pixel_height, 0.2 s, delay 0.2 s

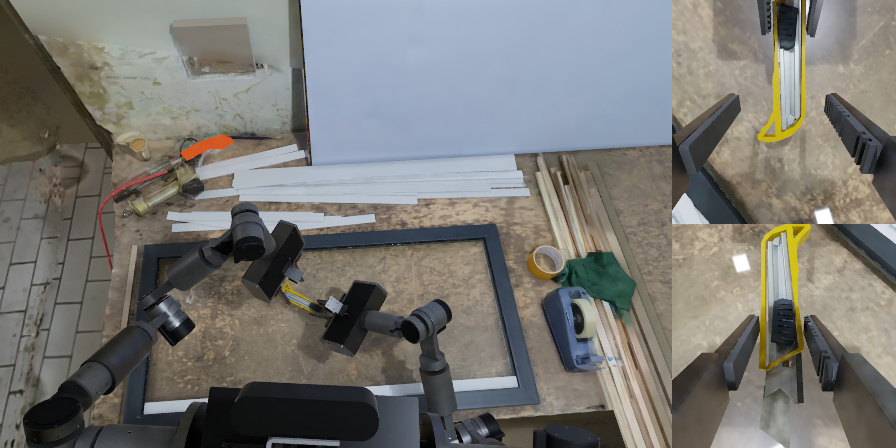R -38 1132 354, -61 71 35, 49 -1 87, 30. L -96 1095 390, 23 97 -13, -46 -1 -89, 57. Camera 1221, 0 89 46, 100 0 0

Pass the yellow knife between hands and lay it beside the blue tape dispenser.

R320308090499502502470 L293289129500500500499
